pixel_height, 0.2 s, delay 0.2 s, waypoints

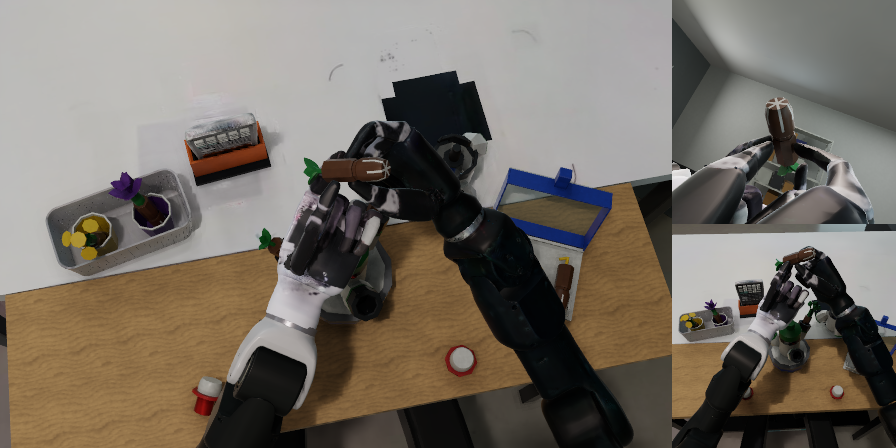R 15 646 293, -76 -54 -36, -17 -38 91, 17, tips 1 96 167, 0 136 177, -12 94 122, -29 102 125, -46 105 121. L -1 652 293, 29 -91 29, 15 34 93, 31, tips -2 105 158, -3 160 162, 11 110 106, 31 106 108, 49 108 108. Camera 1005, 0 94 35, 100 0 0

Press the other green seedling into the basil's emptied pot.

R353170359500500500483t500500500 L335172354500500500469t500503499i500495499r500500500
